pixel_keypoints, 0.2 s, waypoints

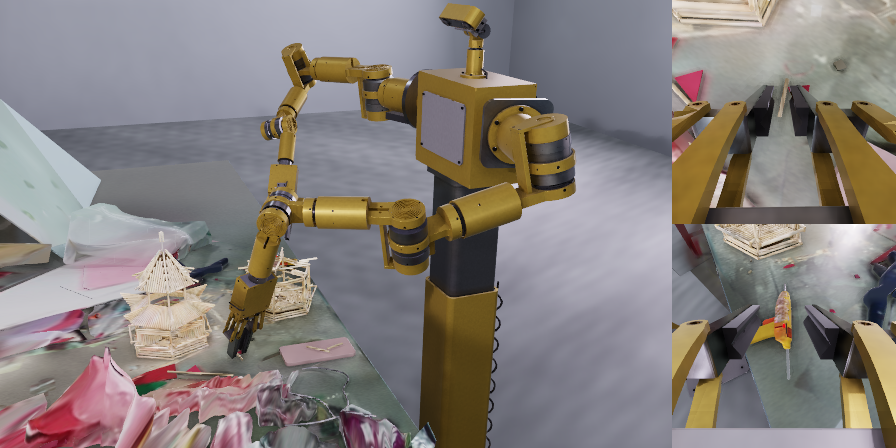R -173 34 2182, -7 93 -37, -99 -4 10, 47. L -225 285 1689, -26 77 58, 72 -24 65, 17. Camera 869, 0 -94 -34

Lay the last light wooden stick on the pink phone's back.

R446462500454518500430516500 L413632501411681502395692499
